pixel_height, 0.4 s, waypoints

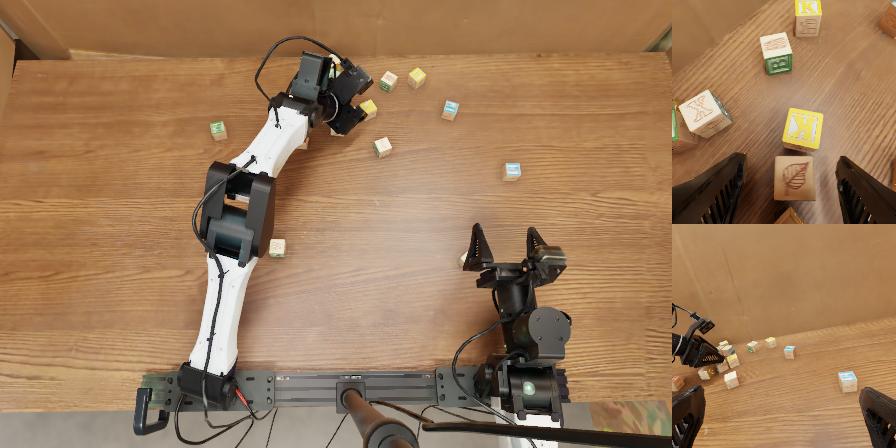R 286 704 226, -3 1 100, 98 20 2, 97. L 41 837 564, 56 68 47, 64 1 -77, 55. Camera 893, 0 95 32, 100 0 0

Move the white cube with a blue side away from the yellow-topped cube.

L353115028496500502499
